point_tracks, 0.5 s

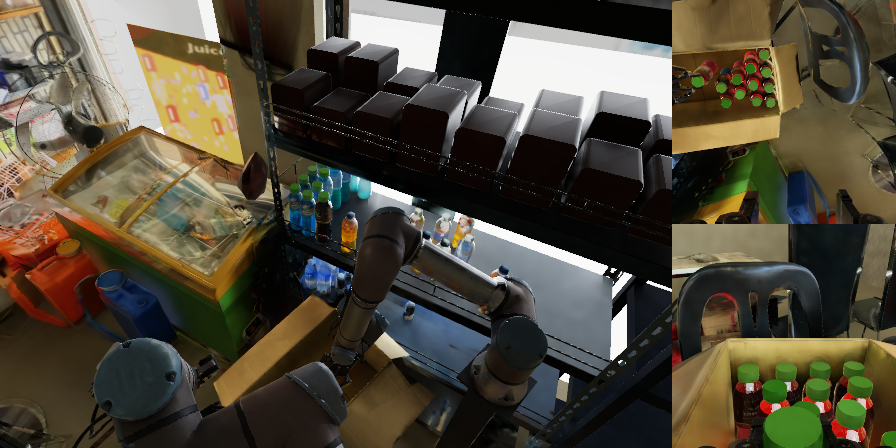R -52 563 1280, -68 73 -9, -62 -51 59, 40. L -266 286 631, -23 44 87, -79 43 -43, 57. Camera 1055, 0 -74 -67
0: (344.4, 359.9, 1.291)
1: (326.3, 393.0, 1.262)
2: (315.9, 379.6, 1.298)
10: (169.3, 387.7, 0.527)
11: (158.1, 405.9, 0.614)
12: (201.9, 377.5, 0.648)

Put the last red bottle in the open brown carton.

0: (336.2, 378.9, 1.325)
1: (317.9, 409.1, 1.308)
2: (314.2, 405.0, 1.319)
10: (169.2, 387.8, 0.527)
11: (157.8, 406.0, 0.614)
12: (202.0, 377.4, 0.648)
